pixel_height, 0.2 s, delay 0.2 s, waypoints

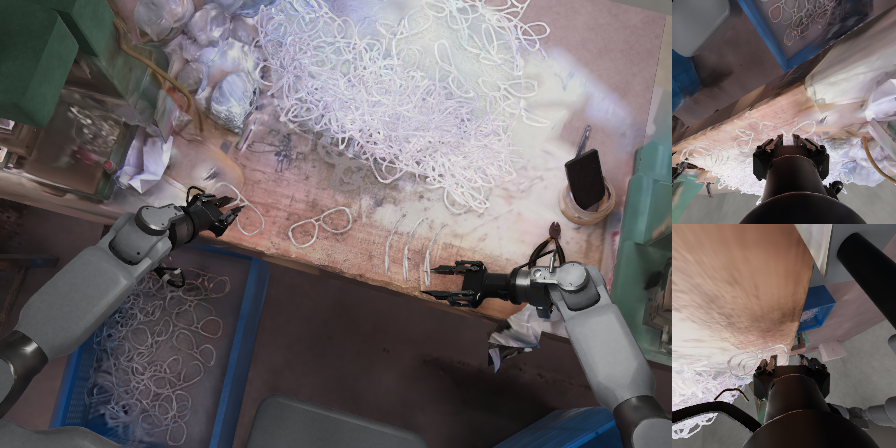R 199 1437 264, -86 49 14, -27 -20 -94, 44. L -189 1413 420, 44 77 45, -71 0 70, 20. Camera 1471, 1 97 26, 100 -1 0

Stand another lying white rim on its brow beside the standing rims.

R440282047500500500501 L237203057500501499490
